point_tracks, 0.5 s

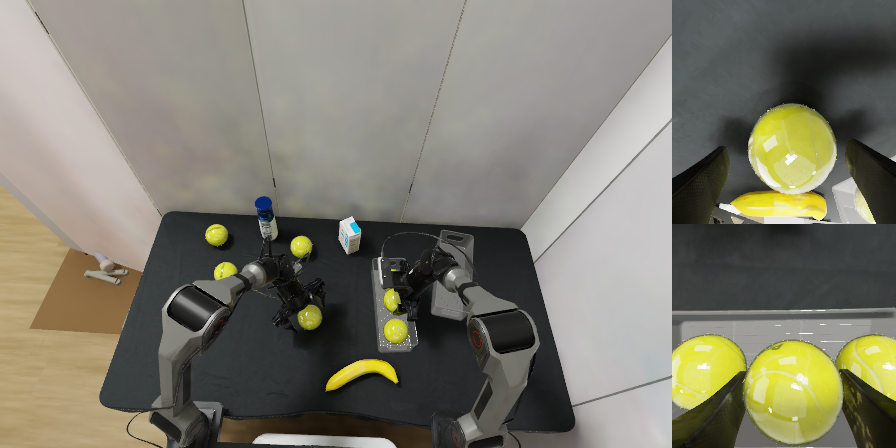R 164 208 1056, -30 54 79, -4 -83 55, 64. L -77 249 1049, 29 68 67, 72 -61 31, 92. Camera 1060, 2 -55 -83
0: (416.2, 281.6, 0.962)
1: (397.8, 314.8, 1.033)
2: (393.9, 286.0, 1.079)
10: (291.3, 290.5, 0.969)
11: (322.7, 301.7, 1.066)
12: (292.0, 330.0, 1.032)

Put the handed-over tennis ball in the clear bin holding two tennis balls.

0: (414.9, 285.1, 0.981)
1: (396.0, 315.2, 1.054)
2: (393.3, 291.9, 1.093)
10: (293.4, 292.5, 0.980)
11: (324.8, 303.3, 1.076)
12: (294.4, 331.4, 1.043)
